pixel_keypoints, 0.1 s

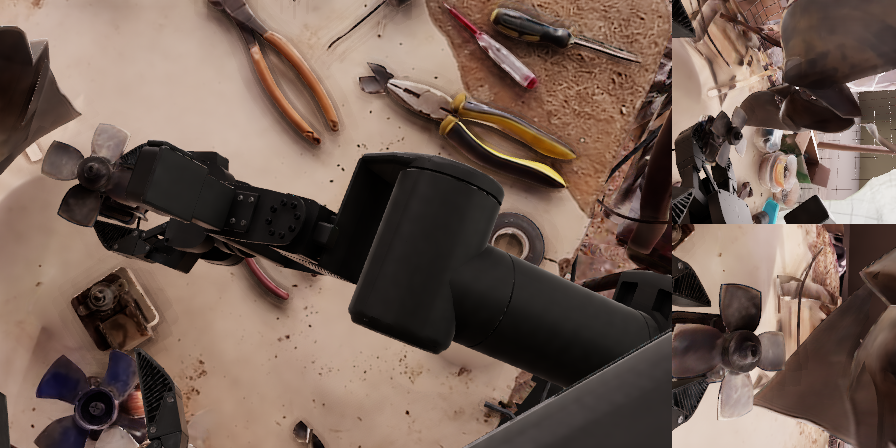R -204 -32 769, -79 -14 60, 30 -94 18, 57. L -207 98 626, -26 -86 44, 97 -25 7, 108. Camera 811, 0 -18 -98

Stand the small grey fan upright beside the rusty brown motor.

R375480535282496536302416530
